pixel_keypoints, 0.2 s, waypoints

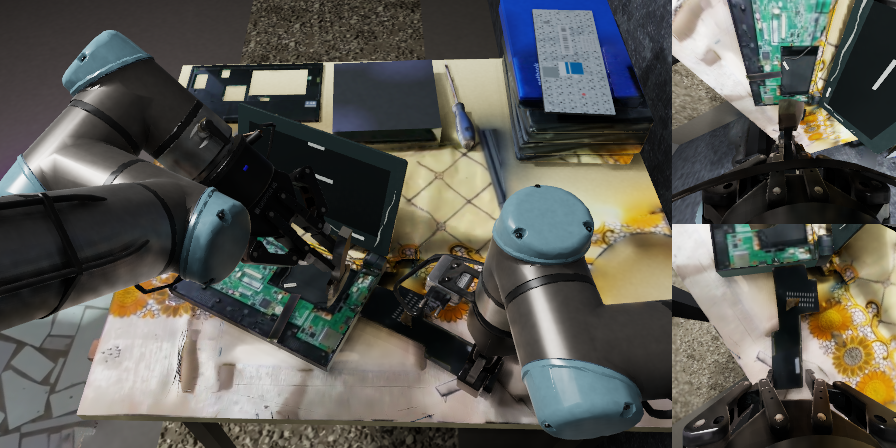R 189 180 716, 6 59 81, 59 -68 45, 54. L -10 35 654, 70 60 39, 45 -79 41, 19. Camera 716, -6 -59 -81

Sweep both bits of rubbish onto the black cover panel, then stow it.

R664648500642726513654694488 L352468483432553500423574511
